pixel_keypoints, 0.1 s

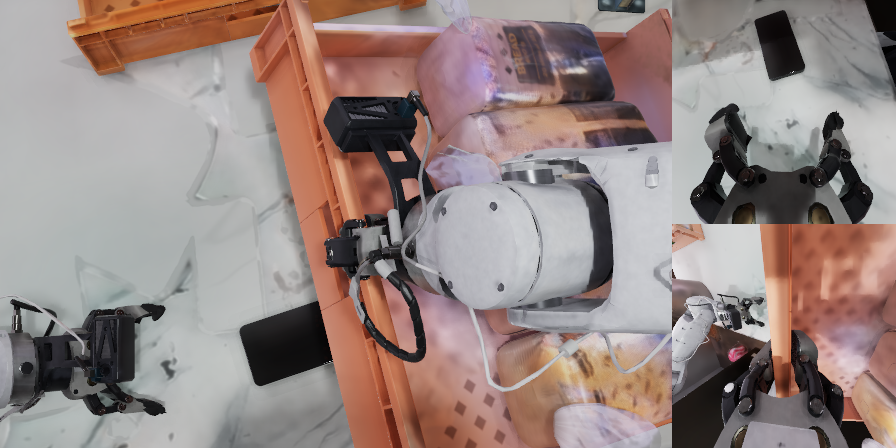R 5 22 680, -49 3 87, 87 -9 49, 18. L -210 161 891, 81 4 58, 7 99 -16, 104. Camera 970, 0 -24 -97

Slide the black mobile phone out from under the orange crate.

R582527492494528499513525487 L224711500328776500325625500
